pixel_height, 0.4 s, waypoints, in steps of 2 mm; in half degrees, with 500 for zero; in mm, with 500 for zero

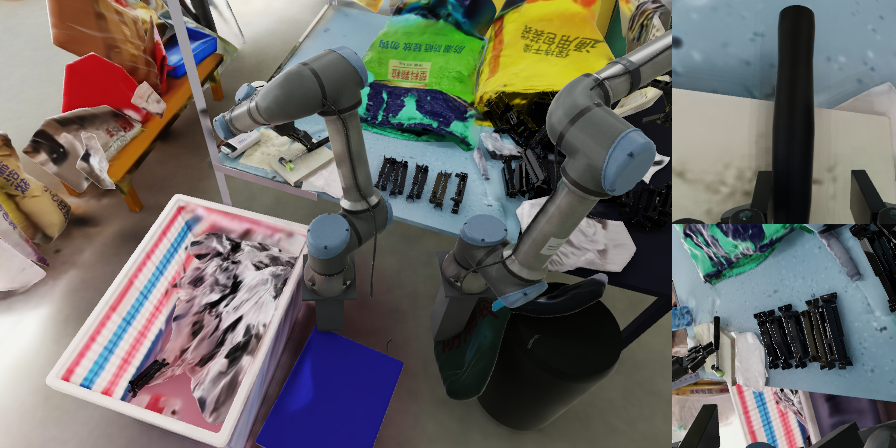R 774 755 980, -65 66 37, 52 74 -42, 88. L -95 1146 1262, 63 77 9, 61 -43 -67, 39. Camera 1968, 0 79 62, 100 0 0

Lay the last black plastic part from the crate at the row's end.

R637106606 L306137429500500501501
